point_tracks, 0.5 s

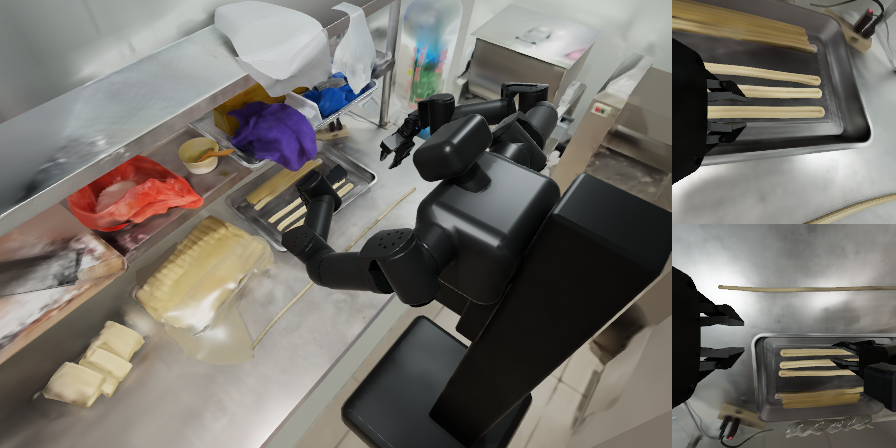R 188 -225 1515, -34 52 79, -68 -71 18, 35. L -57 -62 1526, 6 24 97, 69 69 -21, 34. Camera 1171, 0 -63 -78
0: (403.6, 138.9, 1.421)
1: (393.6, 166.7, 1.510)
2: (382.9, 156.3, 1.520)
10: (316.8, 196.8, 1.410)
11: (325.3, 211.9, 1.520)
12: (315.2, 201.7, 1.532)

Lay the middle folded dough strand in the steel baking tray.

0: (403.7, 138.9, 1.421)
1: (393.6, 166.7, 1.510)
2: (382.9, 156.3, 1.520)
10: (317.4, 184.1, 1.355)
11: (326.3, 200.9, 1.465)
12: (315.6, 190.2, 1.477)
